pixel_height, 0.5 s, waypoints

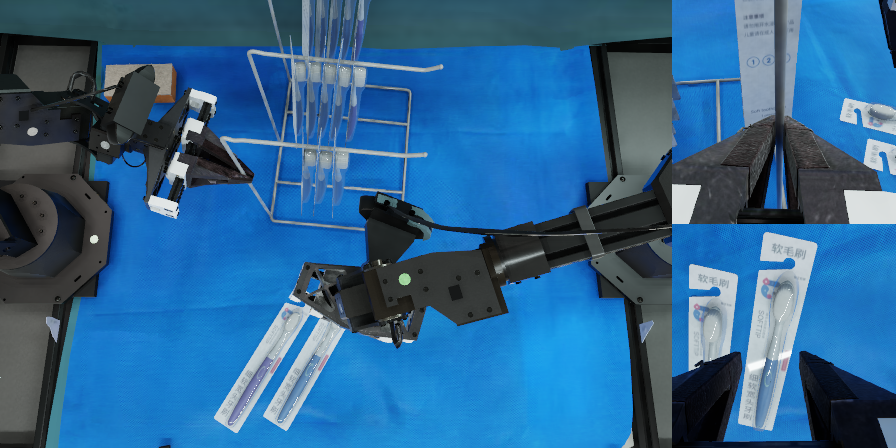R 21 664 49, -14 99 1, 93 14 -33, 32. L -107 589 206, 93 26 -26, -26 -2 -97, 2. Camera 768, 1 97 24, 100 -1 0

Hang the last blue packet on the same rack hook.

R335325042496522483501 L244175179500500500498
